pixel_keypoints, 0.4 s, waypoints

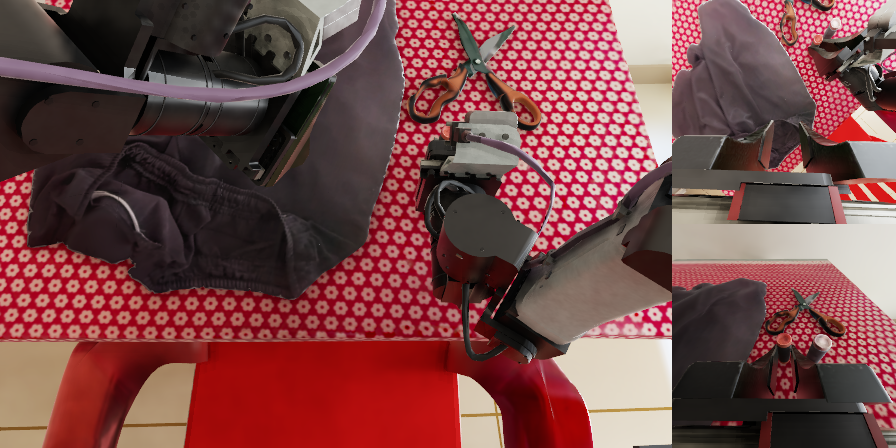R 129 -91 609, 5 -89 45, 100 4 -2, 19. L -46 -79 469, 50 -14 86, 68 68 -28, 40. Camera 552, 2 -40 -92

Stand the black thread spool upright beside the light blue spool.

R614521500583382501635385500 L350367500469397501428340498
